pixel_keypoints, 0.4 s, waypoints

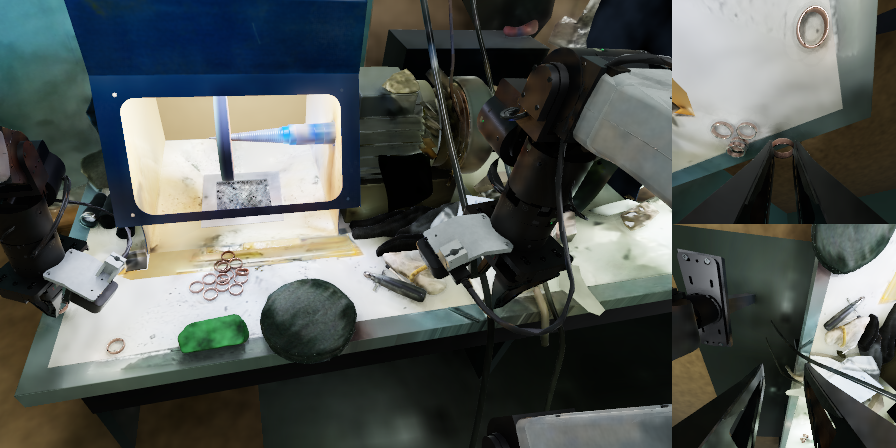R 181 72 476, -7 74 67, -33 -65 68, 44. L -401 114 578, -18 75 64, -17 61 -77, 22. Camera 549, 9 -73 -67

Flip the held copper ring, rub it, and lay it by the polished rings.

R691476501669624497636560504 L195518493212622503231591496
